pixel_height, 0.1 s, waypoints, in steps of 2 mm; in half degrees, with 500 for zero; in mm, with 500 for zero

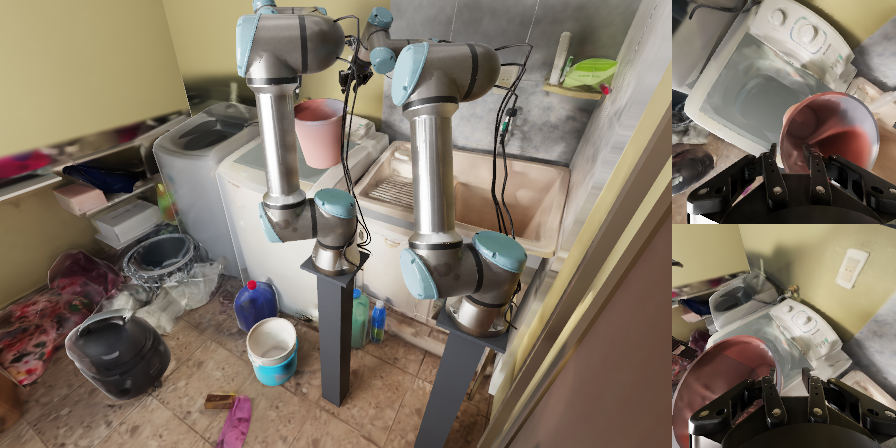R 52 262 1343, -29 79 54, 89 2 45, 46. L -176 282 1295, 20 98 10, 98 -20 -2, 46. Camera 1442, 0 56 83, 100 0 0

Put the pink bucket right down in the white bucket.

R354089593500500500500 L290098580500500501501
